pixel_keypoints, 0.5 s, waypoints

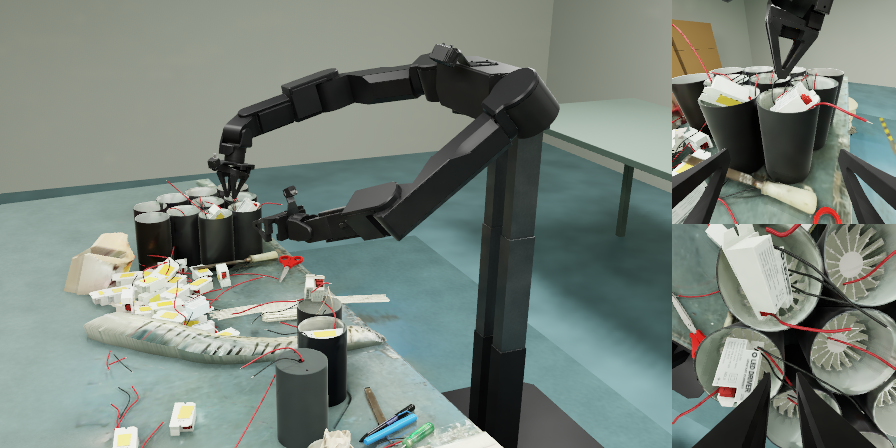R -296 -85 2225, -12 98 16, -86 -18 47, 22. L -181 -10 2150, -75 -14 65, 66 -24 71, 99. Camera 866, 0 -94 -34

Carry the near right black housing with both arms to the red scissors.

R399400501404465501388461501 L462500504448484505415500503
